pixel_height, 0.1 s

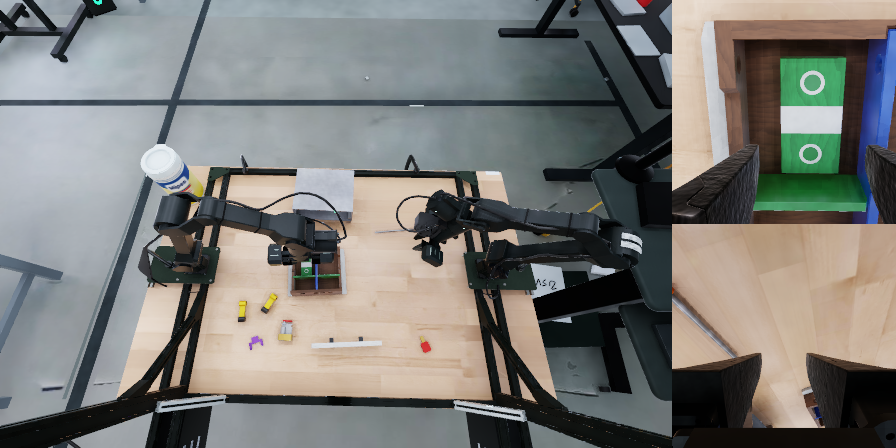R 251 839 303, -49 87 -4, -24 -17 -96, 35. L -101 855 251, 0 100 1, 100 0 5, 43. Camera 920, 0 92 40, 100 0 0

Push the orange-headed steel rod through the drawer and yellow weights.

R421238070506490499499 L304261066500500500501
